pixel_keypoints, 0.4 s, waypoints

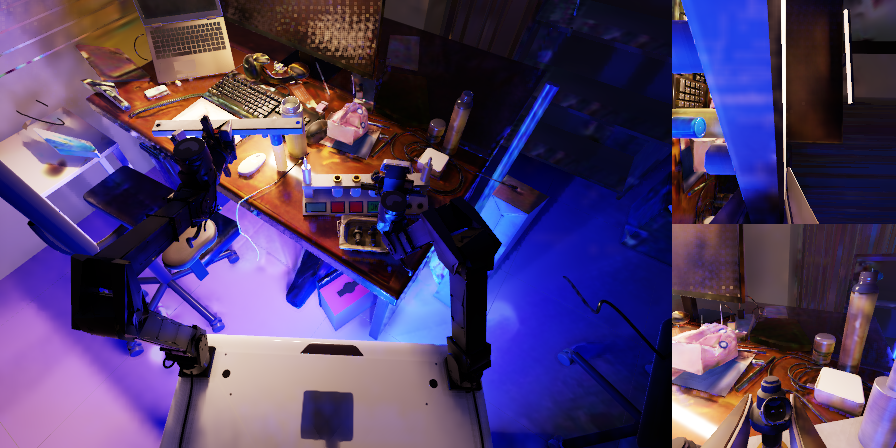R 163 -151 952, 20 -84 50, 98 15 -13, 27. L -249 -228 824, 15 -82 56, -2 -56 -83, 17. Camera 839, -1 -56 -83

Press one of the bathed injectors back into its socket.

R554471494552422507566424508 L377410500393350509396360492
